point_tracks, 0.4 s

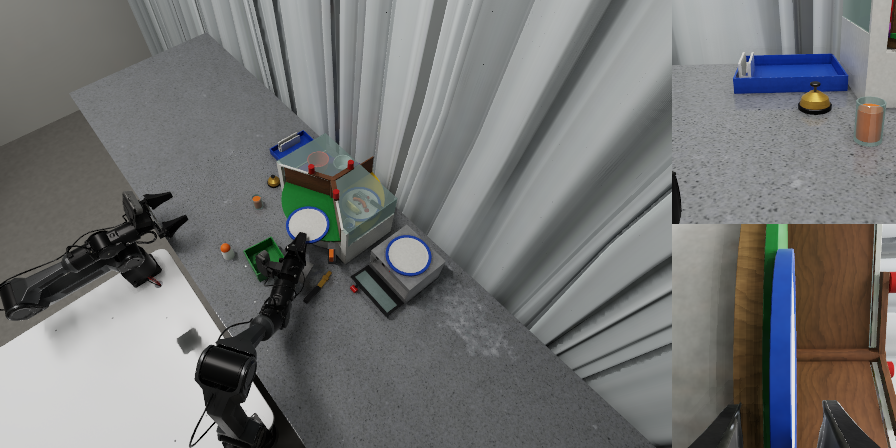R -96 46 1111, 25 -79 56, 2 -58 -82, 28. L -479 -50 1185, 80 -48 37, 60 67 -43, 100. Camera 1065, 0 -54 -84
0: (287.8, 277.5, 1.043)
1: (302.1, 245.0, 1.131)
2: (301.3, 235.6, 1.091)
10: (135.3, 226.6, 1.141)
11: (183.8, 220.8, 1.159)
12: (166.6, 194.3, 1.211)

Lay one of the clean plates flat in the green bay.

0: (287.8, 277.3, 1.042)
1: (302.2, 245.9, 1.133)
2: (301.4, 235.2, 1.090)
